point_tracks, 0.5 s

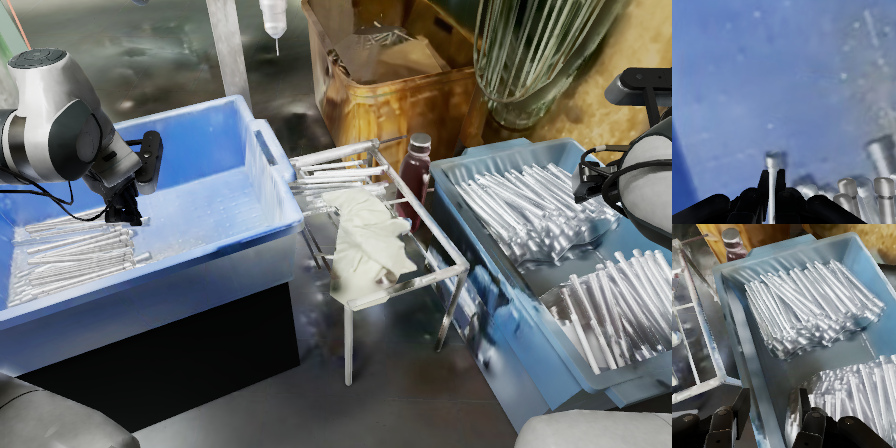R 368 -40 611, 1 24 97, 100 3 -2, 45. L -393 -10 848, -1 59 81, 11 80 -59, 9. Camera 820, 0 -67 -74
0: (657.9, 163.6, 0.495)
1: (574.2, 194.9, 0.612)
2: (620.9, 196.4, 0.610)
10: (109.5, 177.0, 0.751)
11: (133.6, 224.7, 0.839)
12: (136.1, 212.7, 0.856)

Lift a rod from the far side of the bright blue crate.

0: (657.9, 163.6, 0.495)
1: (574.4, 194.9, 0.612)
2: (620.7, 196.4, 0.610)
10: (116.3, 162.6, 0.712)
11: (141.1, 212.4, 0.802)
12: (142.8, 203.8, 0.814)
